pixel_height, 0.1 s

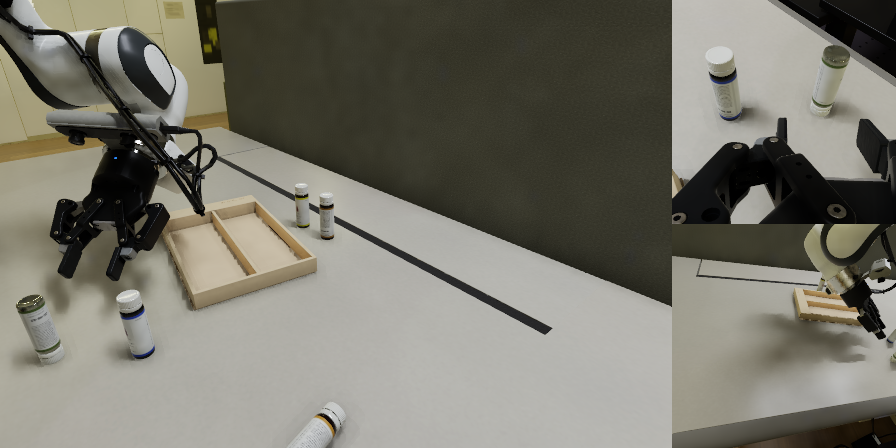R -301 267 422, -6 53 -85, -100 -4 4, 55. Camera 334, -1 44 90, 100 1 0

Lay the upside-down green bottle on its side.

R074273074501509496501
